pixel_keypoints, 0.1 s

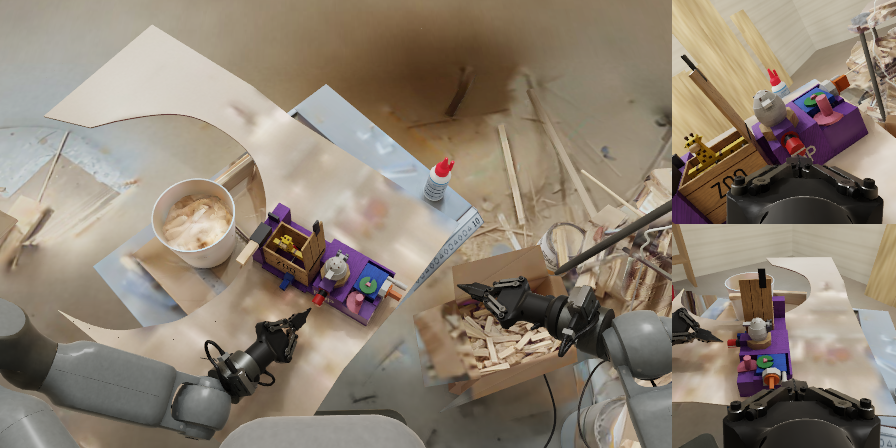R 228 114 980, -71 -18 69, 55 -75 37, 0. L -56 173 1082, 60 -49 63, 54 83 13, 0. Camera 1113, 1 -44 -90

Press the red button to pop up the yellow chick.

R686621500622600500627587500 L434685503477635502472623502
